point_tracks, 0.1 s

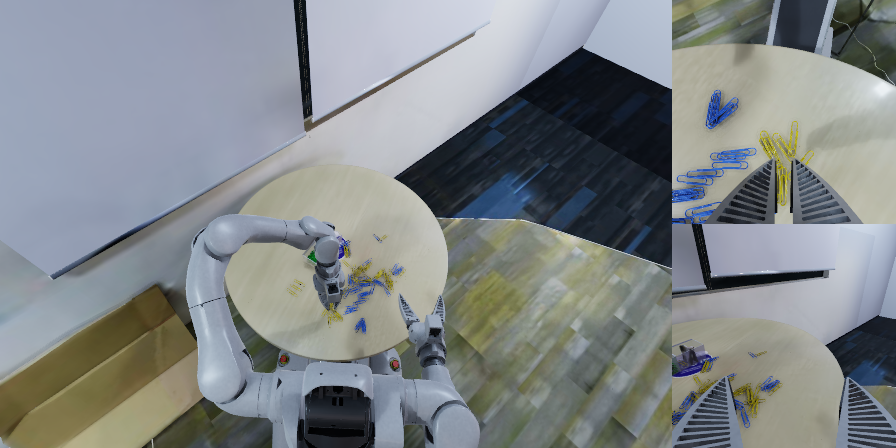R 273 239 1231, 3 -59 81, 100 4 -1, 119. L -16 286 1327, 4 72 69, -98 17 -12, 15. Camera 1317, 0 -56 -83
0: (426.0, 327.6, 1.134)
1: (398.6, 296.8, 1.232)
2: (441.5, 298.5, 1.230)
10: (329.7, 284.8, 1.244)
11: (326.4, 306.8, 1.324)
12: (336.3, 304.9, 1.329)

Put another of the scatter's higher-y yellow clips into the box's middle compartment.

10: (328.8, 291.5, 1.238)
11: (325.3, 314.2, 1.316)
12: (335.6, 312.7, 1.319)
